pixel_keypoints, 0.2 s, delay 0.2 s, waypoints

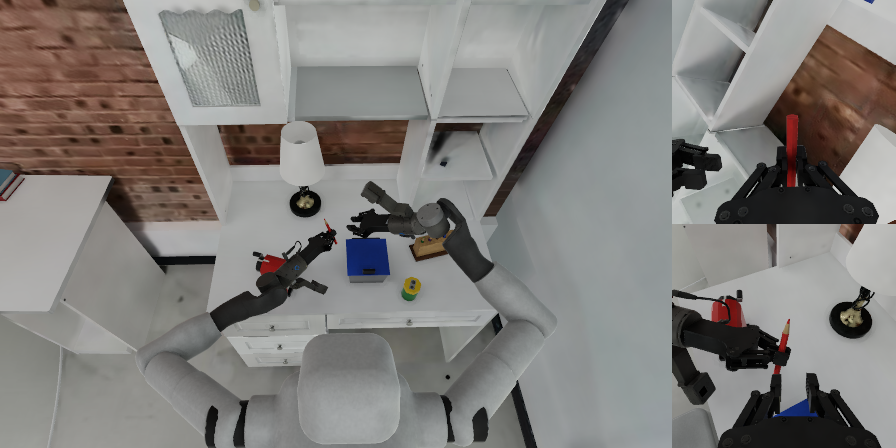R 48 -1 1075, -74 1 68, 42 -77 47, 23. L -12 26 1150, 65 -60 46, -66 -15 74, 8. Camera 1195, 1 -57 -82

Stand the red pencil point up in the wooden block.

R554497492514507489522488495 L471542503499507490503511498
